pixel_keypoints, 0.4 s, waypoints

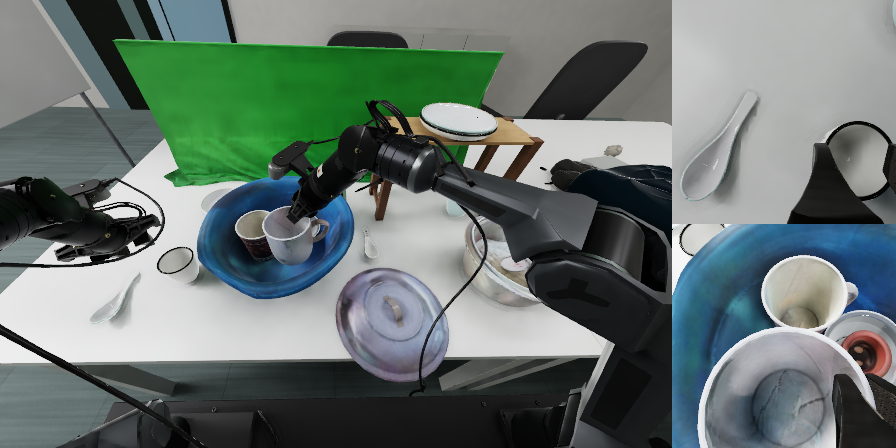R -82 -29 478, -58 37 73, 44 -62 66, 10. L -408 42 464, -21 28 94, 85 -43 32, 38. Camera 527, 3 -68 -73

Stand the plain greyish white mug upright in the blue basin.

R486448514451491515457483500 L265519555323538534296554540
